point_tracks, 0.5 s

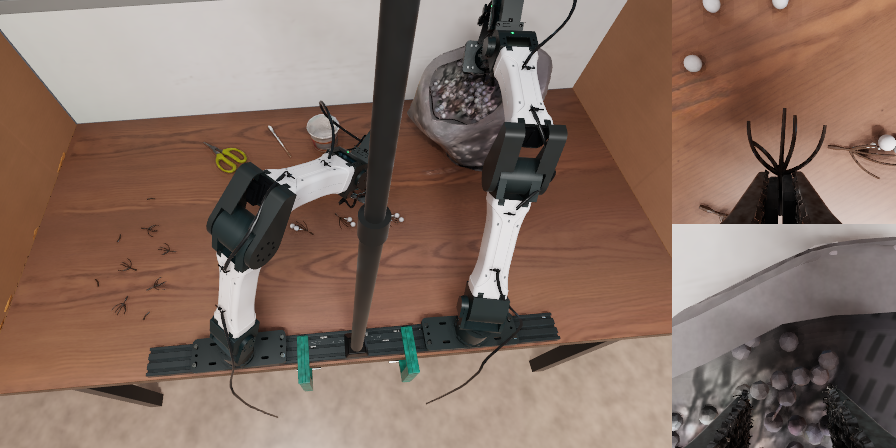R 348 -397 942, 10 -29 95, 99 10 -8, 32. L 75 -81 958, 20 8 98, 91 37 -21, 1. Camera 879, -2 -51 -86
0: (491.9, 55.8, 0.828)
1: (467.1, 61.5, 0.944)
2: (488.9, 62.9, 0.940)
10: (359.4, 182.8, 0.840)
11: (370.1, 193.0, 0.955)
12: (362.2, 190.1, 0.960)

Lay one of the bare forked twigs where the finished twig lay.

0: (491.9, 55.9, 0.828)
1: (467.1, 61.5, 0.944)
2: (488.9, 62.9, 0.940)
10: (392.6, 181.2, 0.860)
11: (402.6, 196.9, 0.970)
12: (396.0, 192.6, 0.977)
